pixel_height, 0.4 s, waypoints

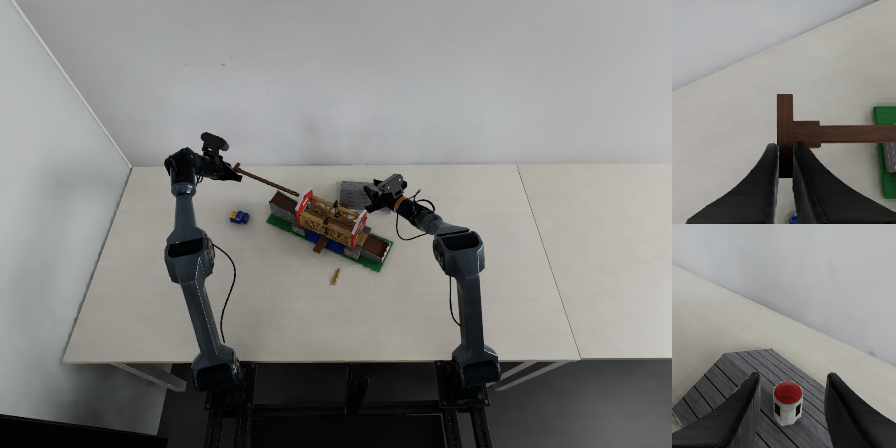R 110 989 760, -61 26 75, 78 0 63, 38. L -337 907 761, 27 79 55, 90 1 -44, 9. Camera 1070, -1 85 53, 100 1 0

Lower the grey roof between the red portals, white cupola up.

R367188056500500500499 L230171163500500500491
